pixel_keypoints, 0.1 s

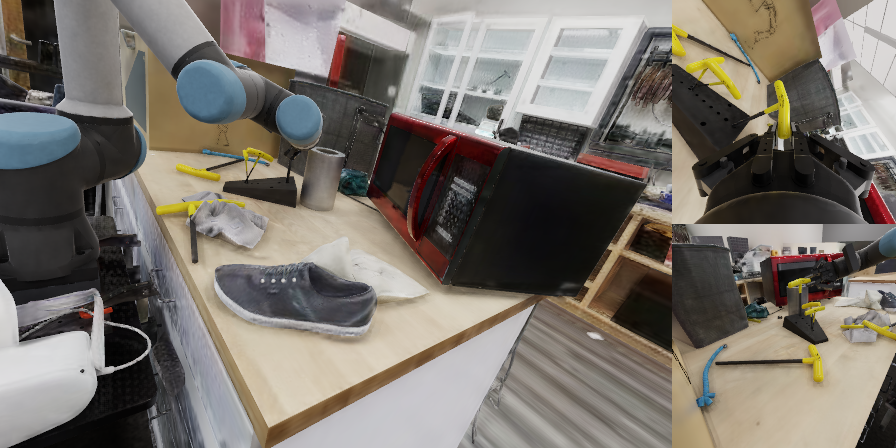R -77 -215 825, -6 -14 99, 61 -79 -8, 19. Camera 307, 22 -90 -37

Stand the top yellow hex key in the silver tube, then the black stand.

R468365500466380500472368501
